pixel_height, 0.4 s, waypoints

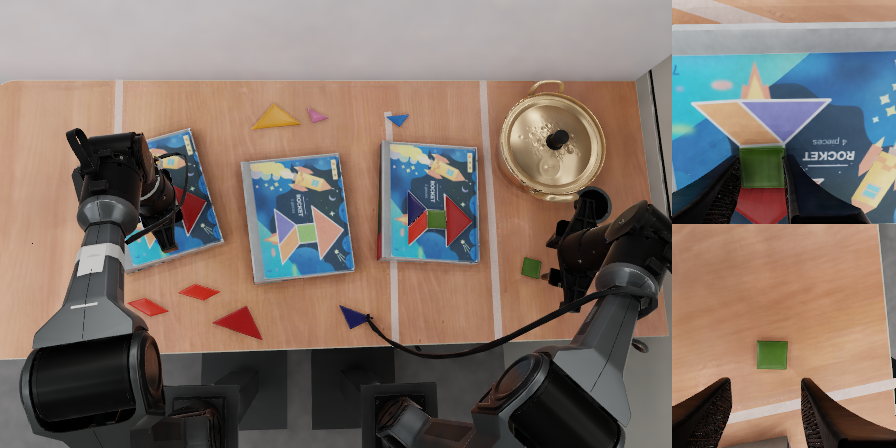R 382 776 94, -1 100 -2, -23 -2 -97, 44. L -204 812 173, 0 100 -4, -34 3 94, 28. Camera 853, 7 98 19, 100 -7 0

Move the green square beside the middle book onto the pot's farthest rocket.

R554262077500500500501 L168211038500498500493
